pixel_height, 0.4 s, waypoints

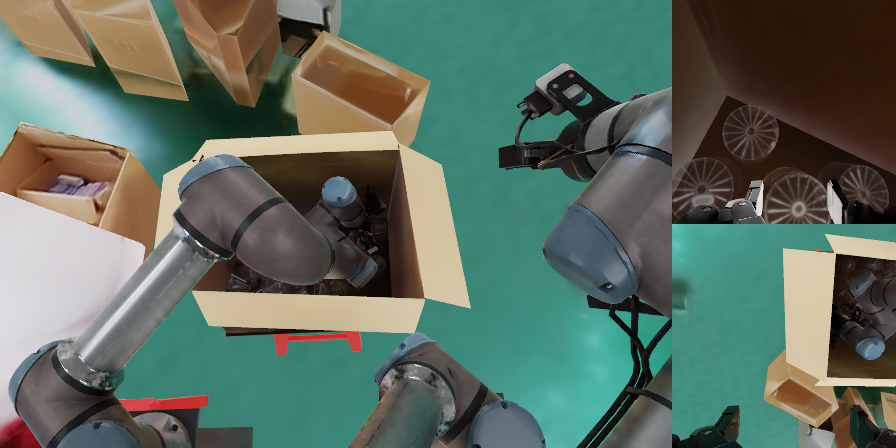R 286 537 343, -2 89 46, -100 0 -6, 87. L 96 1236 500, 29 96 -3, 40 -15 -91, 55. Camera 1312, 0 91 41, 100 0 0

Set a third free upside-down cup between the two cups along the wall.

L375242051499461501460
